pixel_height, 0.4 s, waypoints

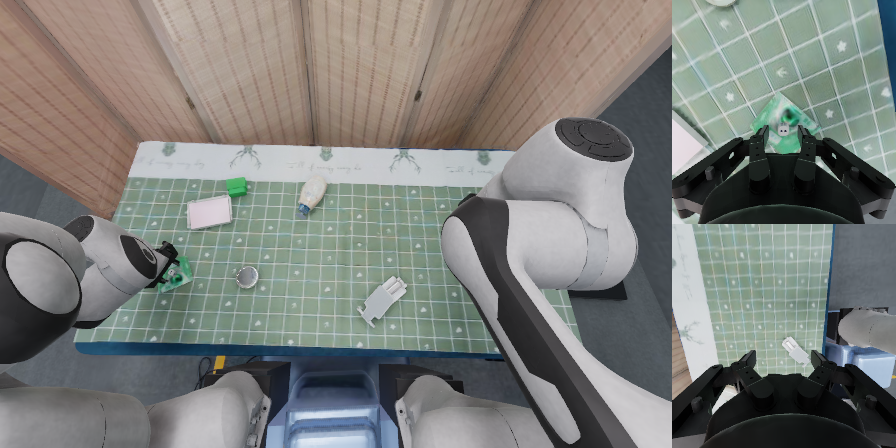R 253 557 184, 0 100 -2, -5 -2 -100, 85. L -494 833 197, 0 100 0, -43 0 -90, 46. Camera 870, 0 92 38, 100 0 0

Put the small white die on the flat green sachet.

L152264120499499499539
